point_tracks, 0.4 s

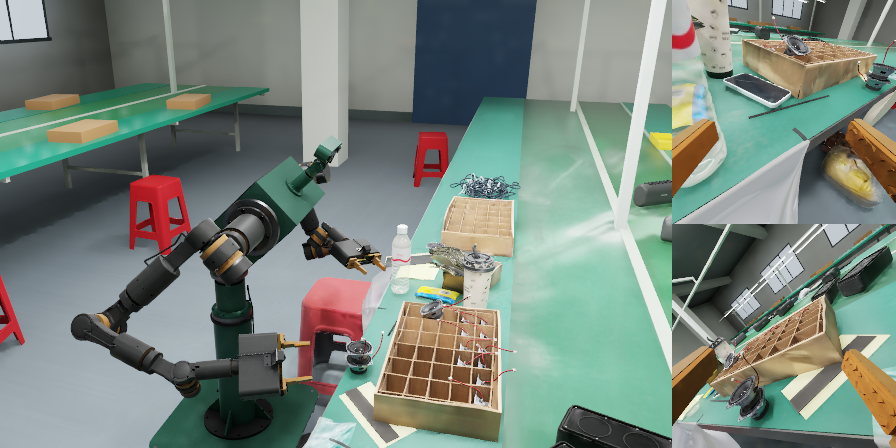R -69 309 1348, 100 -9 3, 9 84 -53, 72. L 122 148 1945, 55 48 -68, -81 9 -58, 72. Base. Camera 897, 0 -94 -34
0: (252.4, 366.0, 1.345)
1: (304.4, 341.8, 1.373)
2: (306.9, 381.2, 1.324)
10: (352.6, 250.5, 2.027)
11: (362.3, 271.4, 1.918)
12: (384.2, 267.5, 1.971)
base: (0.000, 0.000, 0.000)

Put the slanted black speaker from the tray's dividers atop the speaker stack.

0: (252.5, 366.0, 1.345)
1: (304.4, 341.8, 1.373)
2: (306.9, 381.2, 1.324)
10: (352.1, 244.4, 2.060)
11: (364.6, 264.4, 1.954)
12: (384.6, 259.8, 2.012)
base: (0.000, 0.000, 0.001)
